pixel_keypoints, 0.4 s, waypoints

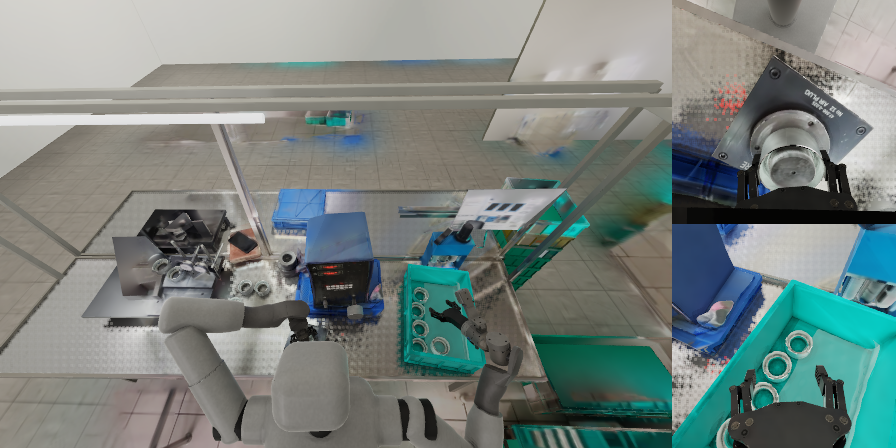R 407 323 991, -30 -19 94, 93 -30 23, 72. L -126 460 1011, 1 65 76, -91 31 -26, 68. Camera 1168, -2 -66 -75

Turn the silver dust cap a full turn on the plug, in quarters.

L465657499460670516478676481
